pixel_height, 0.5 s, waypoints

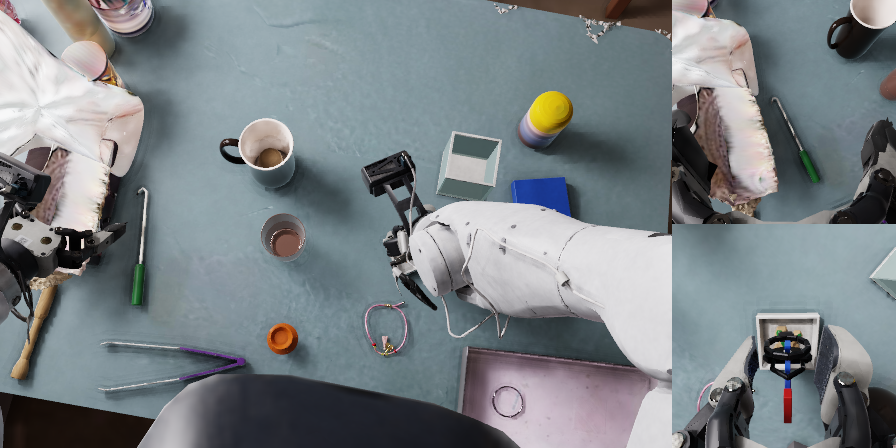R 108 974 223, -15 94 32, 91 0 41, 46. L -326 817 223, 34 59 73, 91 -1 -42, 120. Camera 1039, 0 97 23, 100 0 0

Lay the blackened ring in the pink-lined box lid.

R409231064500500499476
